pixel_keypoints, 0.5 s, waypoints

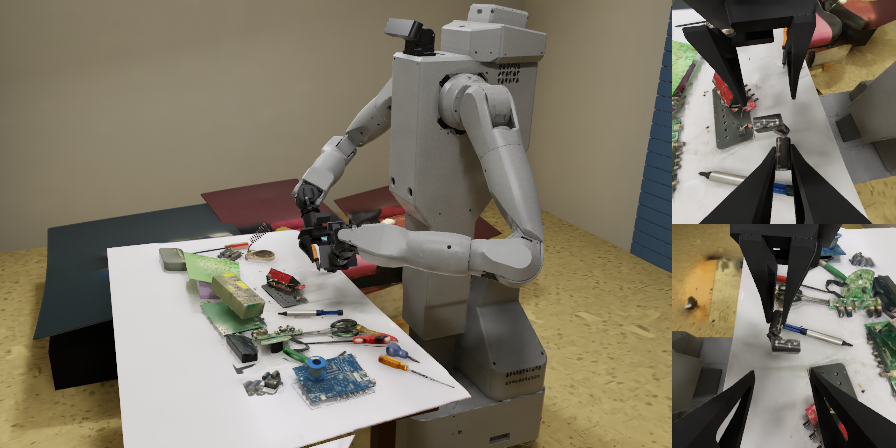R -41 100 1942, 25 87 -42, -94 12 -33, 61. L -7 122 1874, -15 38 91, 98 -4 18, 15. Camera 888, 0 -94 -34

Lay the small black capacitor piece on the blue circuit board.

R462478535479527528450530537 L508571455502589457496590457
